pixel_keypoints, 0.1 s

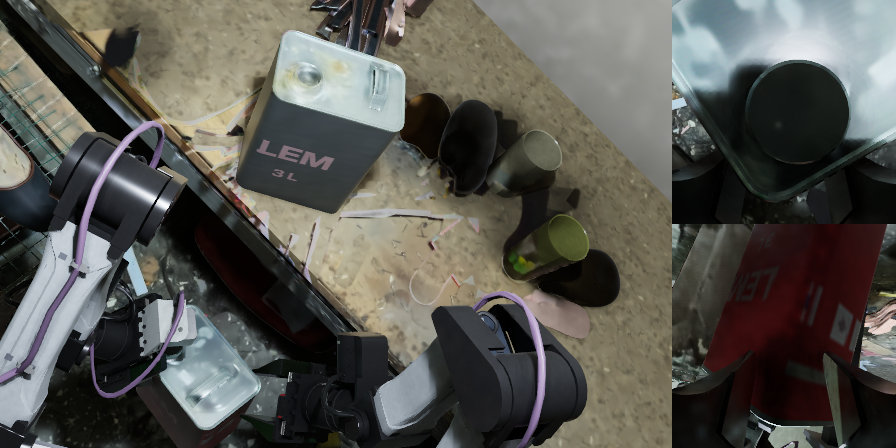R -113 238 999, -70 6 72, -13 97 -20, 54. L -266 190 997, 49 34 80, 18 86 -47, 54. Camera 870, 39 -38 -84

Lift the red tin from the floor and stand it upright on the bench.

R476751473419696472412771474 L254676480325742476324670477
